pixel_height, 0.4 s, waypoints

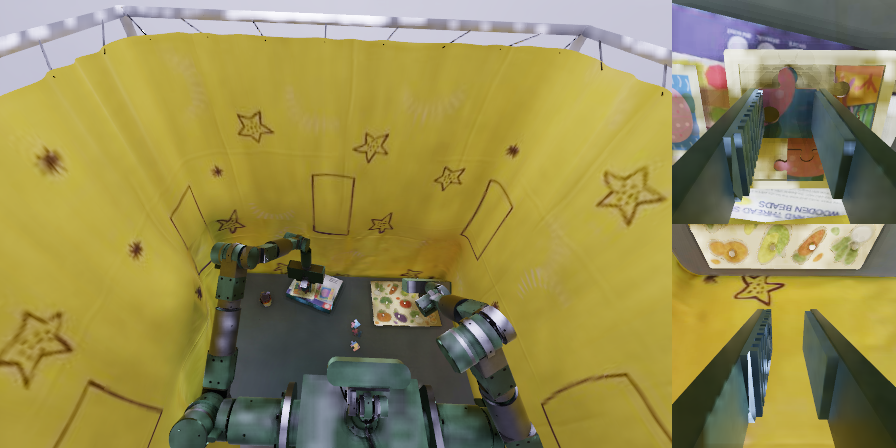R 348 918 594, 2 77 64, -100 1 2, 18. L -101 1078 655, -3 100 -7, -98 -1 19, 27. Camera 1147, 2 71 70, 100 -3 0

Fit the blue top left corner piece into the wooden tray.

R416282229500500500499 L306280077500500500494
